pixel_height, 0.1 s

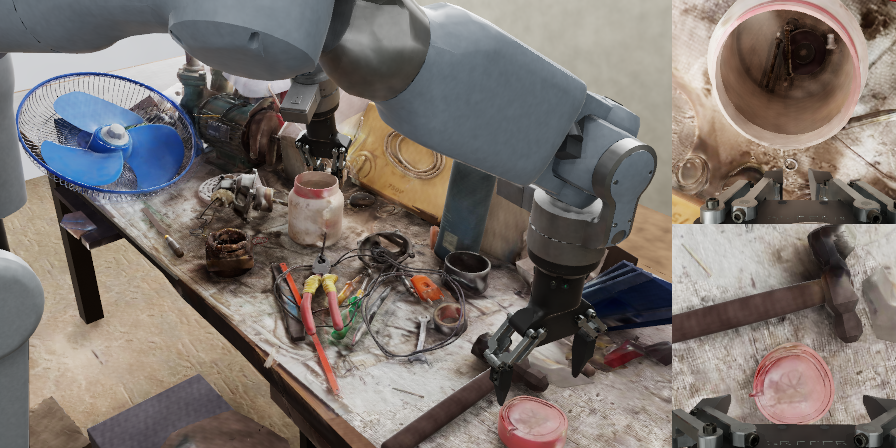R 223 561 592, 0 100 0, 90 0 43, 100. L -11 584 1121, 10 96 25, -95 2 33, 21. Camera 627, 0 51 86, 100 0 0

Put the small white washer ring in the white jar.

R538390066500500500499 L331191036500500500501
